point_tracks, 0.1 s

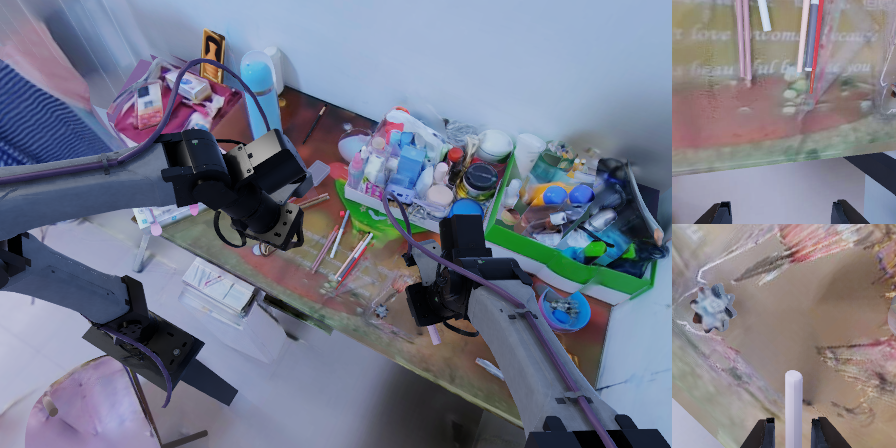R 153 141 726, -15 30 94, 95 -22 22, 12. L -79 23 696, 34 39 86, 85 26 -46, 33. Camera 800, 0 -50 -87
0: (451.6, 295.1, 0.613)
1: (414.9, 306.7, 0.722)
2: (431.2, 302.0, 0.729)
10: (252.3, 207.5, 0.593)
11: (301.9, 241.9, 0.684)
12: (277.0, 233.2, 0.708)

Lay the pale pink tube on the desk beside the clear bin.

0: (456.1, 302.6, 0.645)
1: (430.4, 317.1, 0.755)
2: (441.0, 309.8, 0.760)
10: (246.4, 206.4, 0.589)
11: (295.6, 241.1, 0.682)
12: (270.2, 232.1, 0.705)
